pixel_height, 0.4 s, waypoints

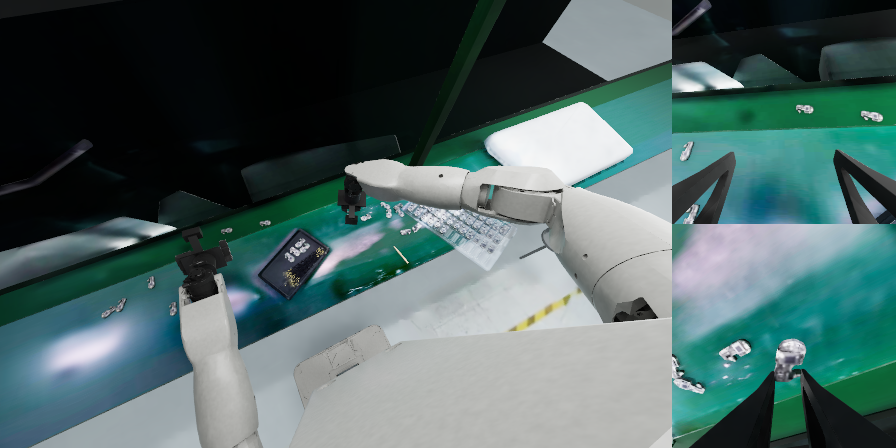R 72 805 480, 1 100 1, -100 1 6, 24. L -395 706 274, -40 60 69, 90 14 41, 89. Base. Head -25 62. Camera 875, 2 89 46, 100 -2 0

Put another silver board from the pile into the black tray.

R320228072500534501495 L206249170 B500500500 E500499
